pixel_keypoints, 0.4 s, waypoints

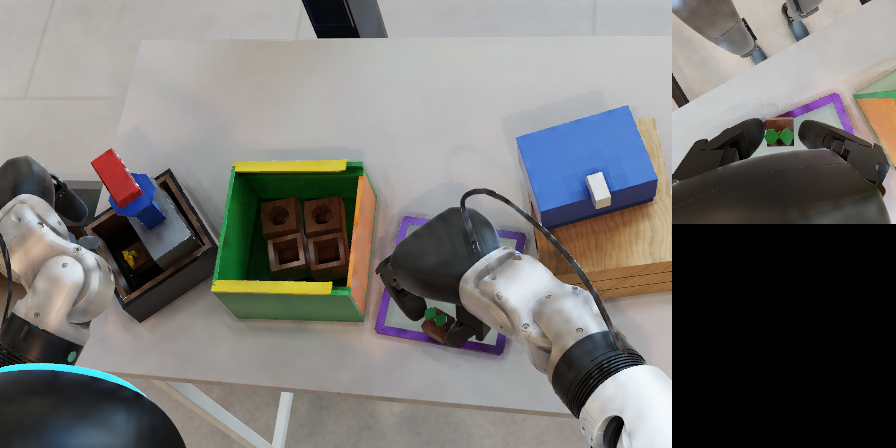R 88 86 874, 2 67 74, -77 -46 44, 29, tips -21 69 129, -21 102 123, -51 43 53. L -234 5 906, 45 27 85, -49 -72 49, 25, tips 20 64 126, 15 91 124, 47 33 51. Camera 854, -23 -41 -88

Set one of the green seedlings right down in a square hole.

R599530492623672500571624501t500501500 L148454499233481501254541498t500501500i500501500
